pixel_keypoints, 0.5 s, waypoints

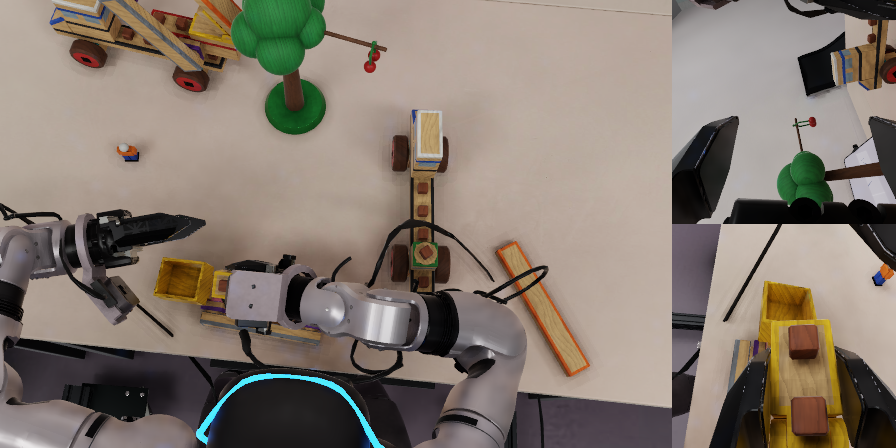R -126 74 806, -81 -8 58, 12 -99 2, 31. L -166 3 746, 98 -17 5, -4 2 100, 79. Camera 917, 0 -27 -96

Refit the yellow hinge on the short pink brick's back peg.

R471623543393610536397585536 L245532500360506503344503497
